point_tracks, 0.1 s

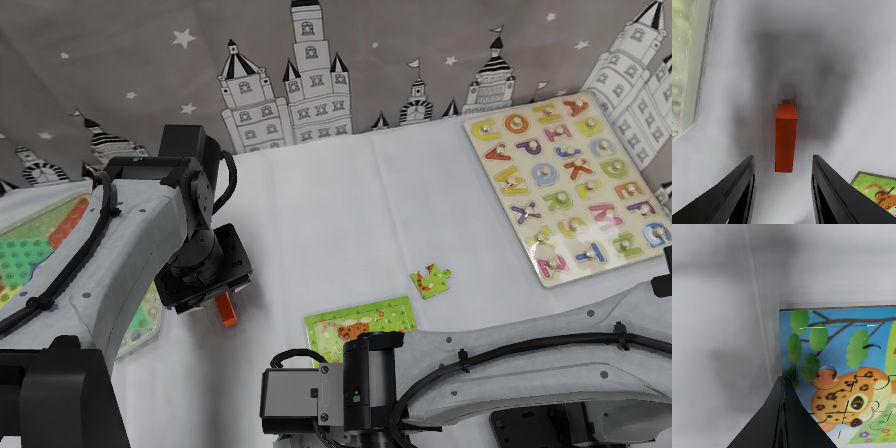R 37 233 623, 1 44 90, -20 -88 43, 0. L -151 84 655, 0 46 89, 90 -39 21, 41. Camera 684, 0 -44 -90
0: (372.2, 407.1, 0.516)
1: (369.0, 428.8, 0.619)
2: (365.3, 411.3, 0.628)
10: (191.9, 251.2, 0.548)
11: (238.0, 281.0, 0.661)
12: (192.0, 301.4, 0.649)

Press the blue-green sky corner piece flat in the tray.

0: (372.6, 407.5, 0.517)
1: (368.9, 428.9, 0.621)
2: (365.4, 411.4, 0.629)
10: (191.8, 251.0, 0.548)
11: (237.7, 280.9, 0.661)
12: (192.4, 301.1, 0.649)
